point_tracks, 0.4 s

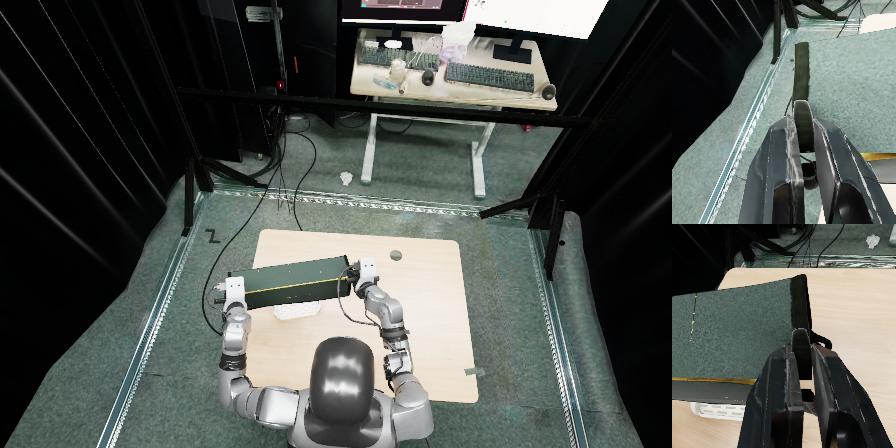R 48 149 1181, -38 -36 85, 92 -3 40, 9. L -315 199 1139, -37 -36 86, 92 -4 38, 9. Camera 1295, 1 -56 -83
0: (369.1, 291.8, 1.079)
1: (347.1, 272.5, 1.175)
2: (355.6, 271.7, 1.187)
10: (236.4, 313.2, 1.036)
11: (235.5, 290.1, 1.144)
12: (225.4, 291.2, 1.133)

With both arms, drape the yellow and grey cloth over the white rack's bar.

0: (368.0, 289.3, 1.088)
1: (347.9, 274.2, 1.191)
2: (353.7, 273.9, 1.199)
10: (239.7, 310.3, 1.050)
11: (235.7, 292.4, 1.160)
12: (229.0, 292.7, 1.151)
